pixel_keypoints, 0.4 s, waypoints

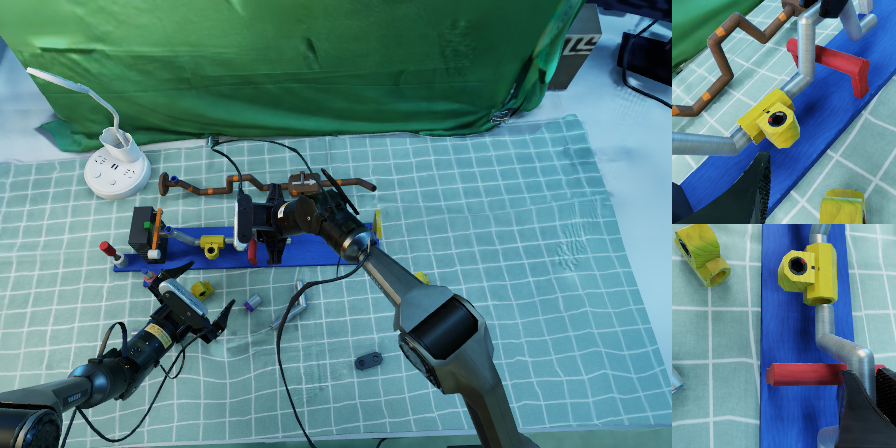R -152 11 889, -58 16 80, -2 -98 19, 14. L -240 118 875, 41 -50 76, 71 70 9, 99. Camera 902, 2 -43 -90

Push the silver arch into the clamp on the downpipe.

R449495496419519498419504495 L330658500397628500349558500
